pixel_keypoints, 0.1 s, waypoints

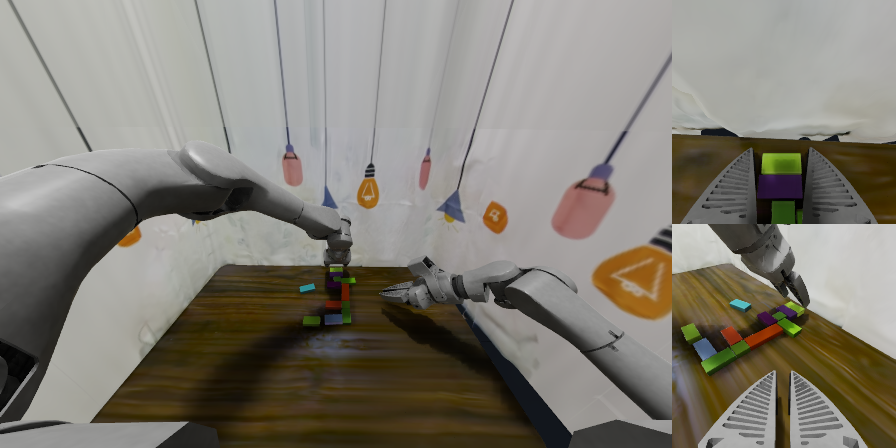R 170 240 667, -58 34 74, 66 -34 67, 15. L 1 178 846, -3 47 88, 100 -2 4, 66. Base. Camera 585, 1 -89 -45

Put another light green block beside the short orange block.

R580599502546609495552598506 L502549501512562501489563501 B499501500
